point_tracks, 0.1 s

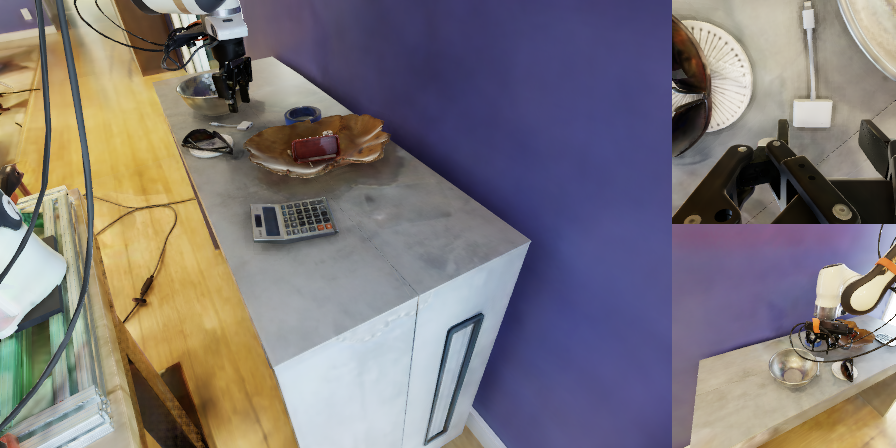R -242 -300 954, 2 76 65, 30 -63 72, 59. Camera 437, -6 -76 -65
0: (229.5, 53.9, 0.875)
1: (231.6, 110.8, 0.925)
2: (246.9, 98.0, 0.982)

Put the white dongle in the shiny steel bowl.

0: (230.1, 64.3, 0.889)
1: (233.7, 119.9, 0.938)
2: (248.8, 106.7, 0.995)
